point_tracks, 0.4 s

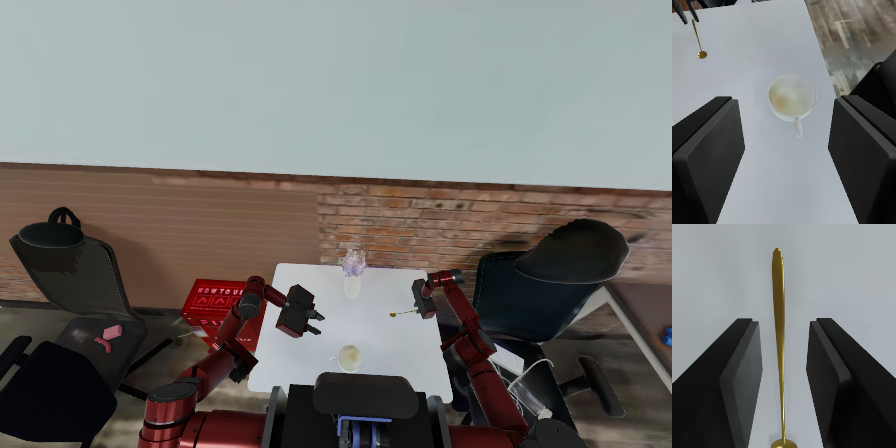R 385 392 1253, 4 63 77, 16 76 -63, 22. L -64 355 949, 68 61 41, -22 70 -68, 41. Camera 1213, 1 -69 -72
0: (424.1, 297.2, 1.160)
1: (417.0, 303.7, 1.267)
2: (420.2, 312.3, 1.240)
10: (292.6, 308.3, 0.900)
11: (315.5, 333.1, 0.928)
12: (320.1, 316.5, 0.970)

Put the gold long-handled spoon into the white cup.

0: (424.5, 297.2, 1.166)
1: (417.1, 303.9, 1.272)
2: (420.3, 312.5, 1.245)
10: (292.5, 308.3, 0.900)
11: (315.6, 332.9, 0.929)
12: (320.1, 316.6, 0.970)
